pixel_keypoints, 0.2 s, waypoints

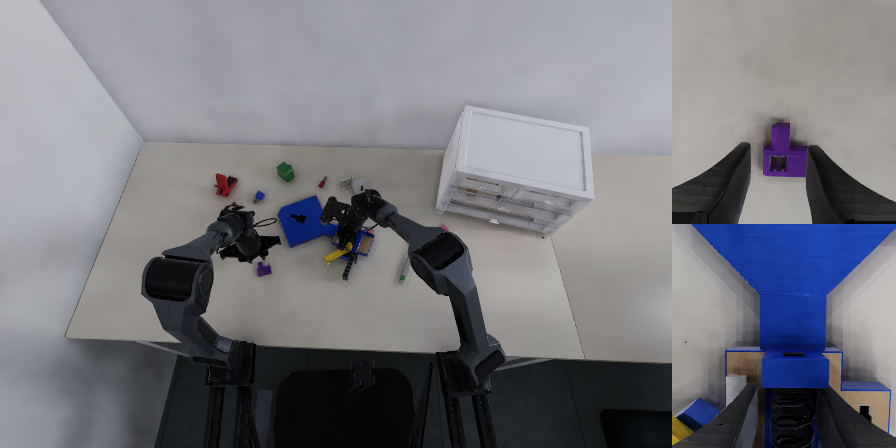R 25 25 1062, -23 36 91, 38 -82 42, 32. L -231 96 1007, 1 46 89, 96 -25 12, 30. Camera 992, -1 -46 -89

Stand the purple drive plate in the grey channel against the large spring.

R520490499506520501511503498 L411524500430545500412553499
